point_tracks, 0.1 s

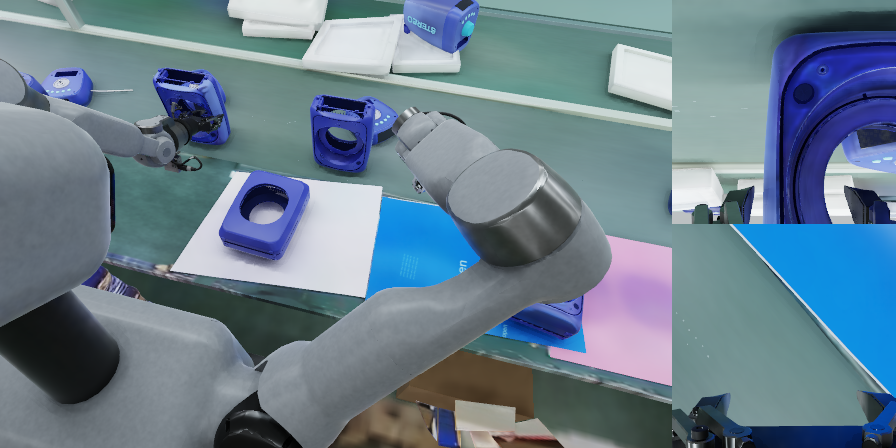R 259 -117 921, 35 9 93, -74 63 22, 87. L -370 -330 1113, 20 -51 84, -97 -20 11, 61. Camera 860, 1 -54 -84
0: (435.4, 165.5, 0.809)
1: (458.0, 162.5, 0.909)
2: (423.3, 190.8, 0.933)
10: (191.5, 125.4, 1.012)
11: (199.9, 111.7, 1.117)
12: (225.2, 116.2, 1.108)

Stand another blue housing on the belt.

0: (461.3, 169.7, 0.795)
1: (481.3, 167.7, 0.896)
2: (450.1, 201.3, 0.911)
10: (182.3, 131.2, 0.973)
11: (191.8, 116.9, 1.079)
12: (218.8, 121.8, 1.069)
